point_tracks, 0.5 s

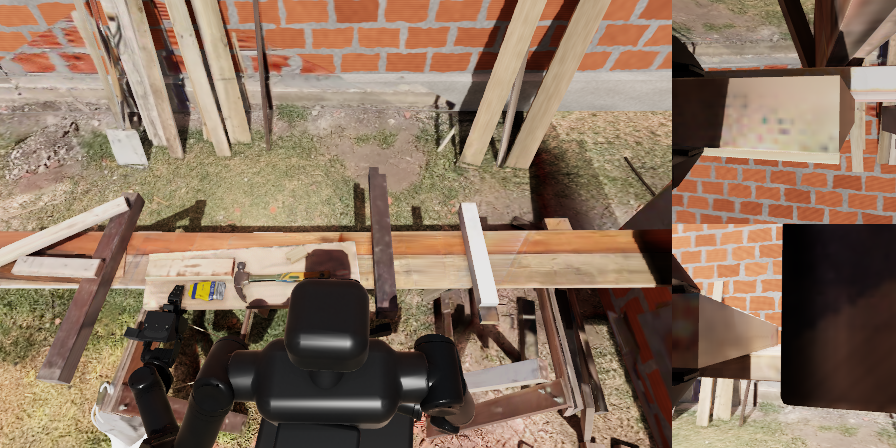R 32 221 1287, -10 -83 55, 3 55 84, 50. L -516 229 1296, 9 -83 55, -1 -55 -83, 52. Camera 1210, -2 -55 -83
0: (350.1, 325.4, 1.222)
1: (345.7, 285.9, 1.258)
2: (345.8, 294.5, 1.317)
10: (170.5, 327.2, 1.230)
11: (178.4, 287.8, 1.266)
12: (185.8, 296.5, 1.326)

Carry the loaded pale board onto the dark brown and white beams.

0: (350.5, 322.5, 1.204)
1: (346.0, 284.6, 1.249)
2: (346.0, 286.6, 1.267)
10: (168.3, 324.6, 1.213)
11: (177.4, 286.6, 1.257)
12: (180.3, 289.1, 1.279)
